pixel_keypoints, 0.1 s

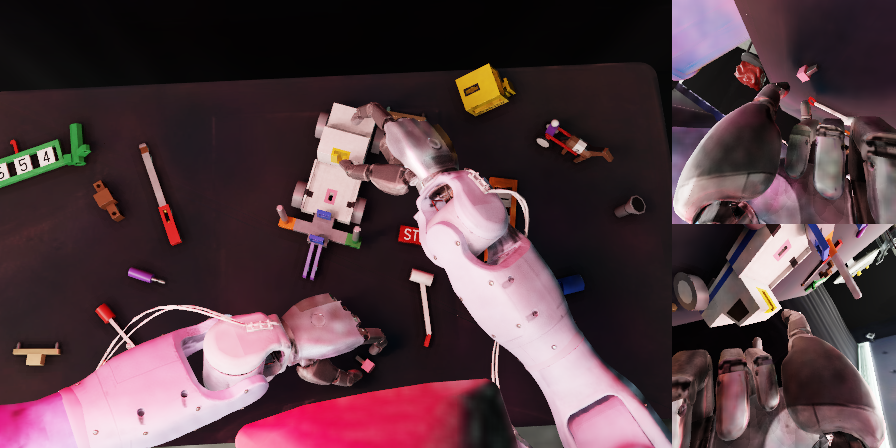R 30 -117 871, -66 -11 74, -27 96 -9, 55, tips -58 -56 201, -54 -122 203, -28 -75 101, -8 -76 93, 11 -84 84. L 42 204 869, 43 49 76, 58 -79 17, 30, tips -49 76 196, -47 114 194, -28 79 96, -7 80 91, 12 87 82. Camera 946, 0 -20 -98

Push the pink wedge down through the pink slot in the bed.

R581384500526345500512420500t500500500i500500500 L493664503538684505517728504t500501500i500499500m500500500
